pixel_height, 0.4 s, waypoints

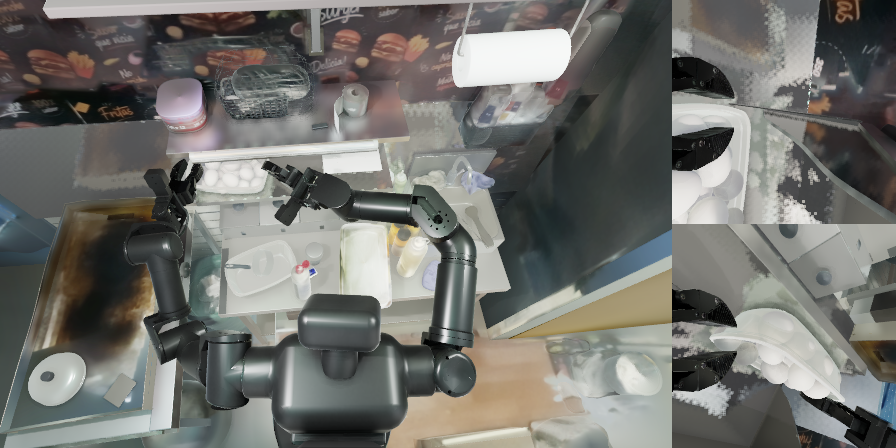R -194 935 701, -68 40 61, -53 -85 -3, 29. L -447 943 723, 3 20 98, 99 -12 -1, 35. Camera 1362, 2 88 47, 100 -2 0

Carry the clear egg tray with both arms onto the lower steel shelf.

R279173439499501500501 L181170449500499500501
